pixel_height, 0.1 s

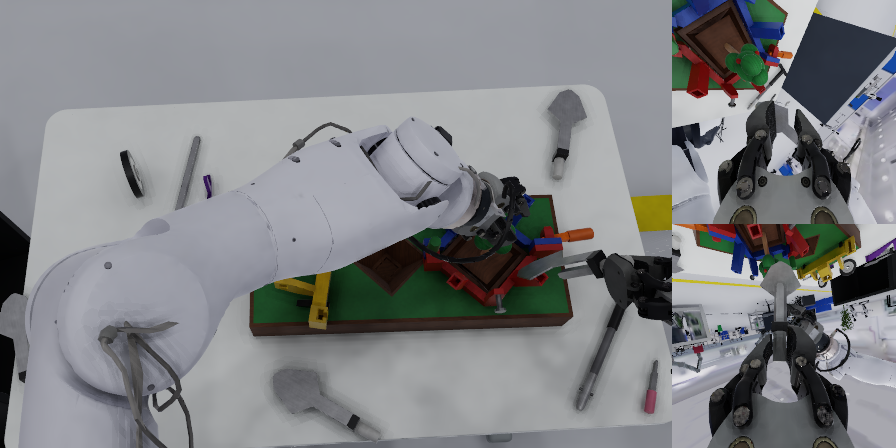R 322 724 254, -61 59 52, -74 -20 -64, 17. L 224 775 342, 65 74 16, 63 -65 43, 23. Camera 1019, 0 92 39, 100 0 0

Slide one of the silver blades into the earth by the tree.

R624260303513491491483 L514217244500500500501
